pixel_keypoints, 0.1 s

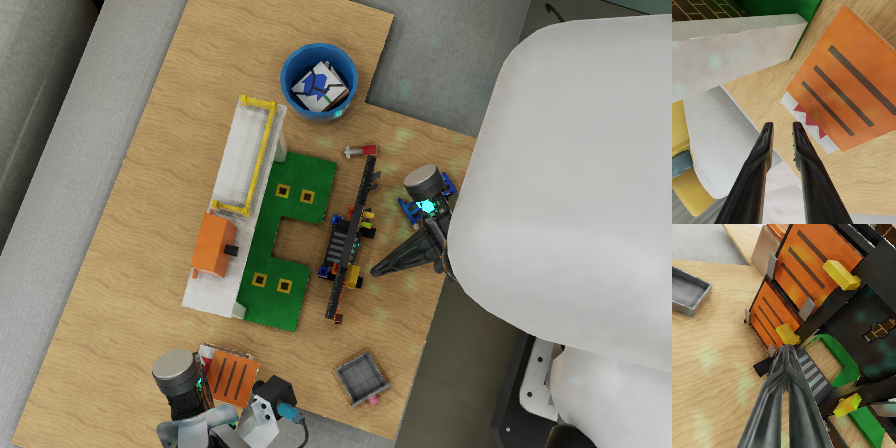R 55 51 875, -87 46 17, -49 -80 -34, 0. L -147 157 829, -18 -45 87, 22 85 48, 15. Camera 955, 0 -18 -98

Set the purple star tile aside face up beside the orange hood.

R640494500551576500543556500 L384853505378743499366707492
